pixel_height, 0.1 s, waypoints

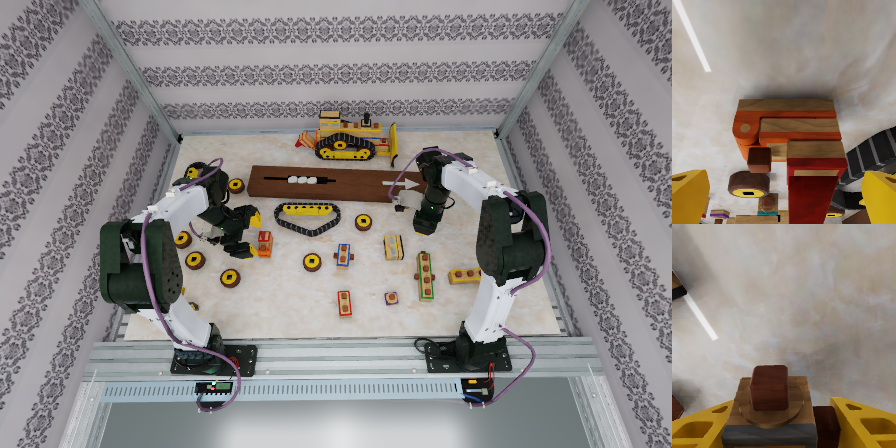R 242 801 455, 0 100 -2, 37 2 93, 42. L -231 784 399, 44 90 -1, 3 -1 100, 77. Camera 848, -1 87 49, 100 1 0

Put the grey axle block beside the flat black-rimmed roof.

R422226026503492499458 L255239063500500500501
